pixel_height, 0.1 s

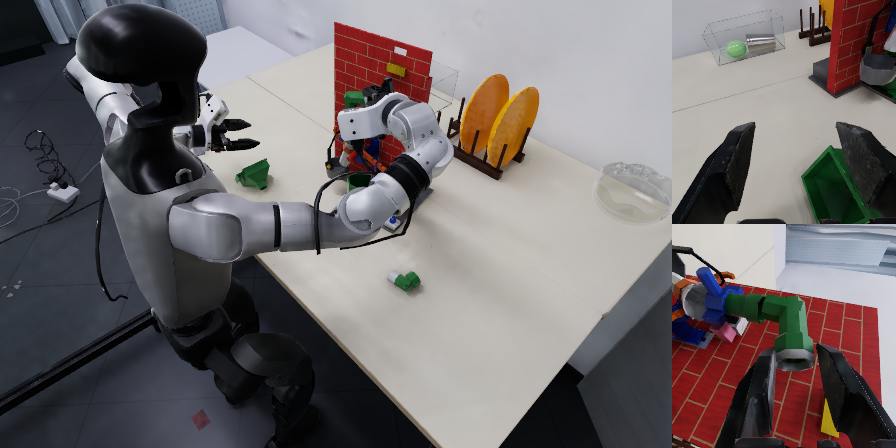R 58 409 708, -34 26 90, -19 -96 20, 27. L -193 563 833, 85 26 46, 43 15 -89, 59. Camera 683, 0 72 70, 100 0 0

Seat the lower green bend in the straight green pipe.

R369096278503498497473 L251133121500500500501
